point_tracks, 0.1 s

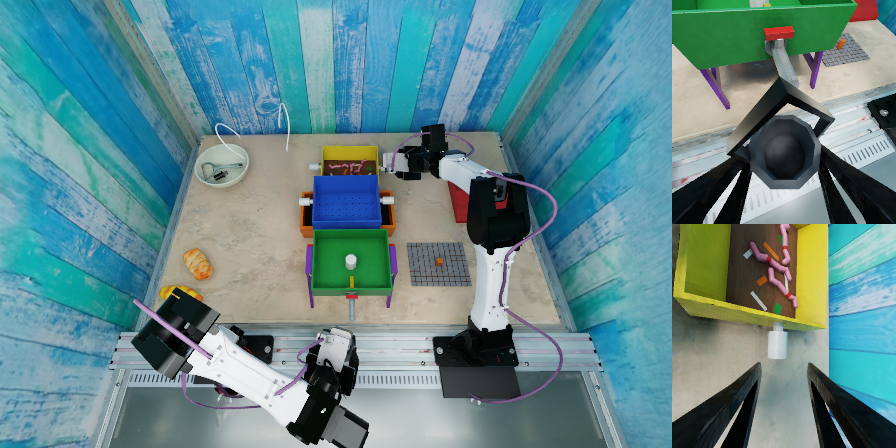R 193 -194 1005, -47 -13 87, -2 -99 -15, 43. L 12 283 700, 32 -27 91, 94 21 -27, 60. Camera 852, -2 -49 -87
0: (421.3, 162.9, 0.900)
1: (394.9, 174.4, 1.010)
2: (395.1, 154.6, 1.000)
10: (322.3, 387.7, 0.591)
11: (358.0, 353.8, 0.689)
12: (324.9, 342.7, 0.711)

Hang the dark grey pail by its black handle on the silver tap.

0: (421.3, 162.9, 0.900)
1: (394.9, 174.5, 1.010)
2: (395.2, 154.5, 1.000)
10: (328.6, 384.7, 0.602)
11: (353.7, 349.5, 0.707)
12: (337.9, 344.0, 0.717)
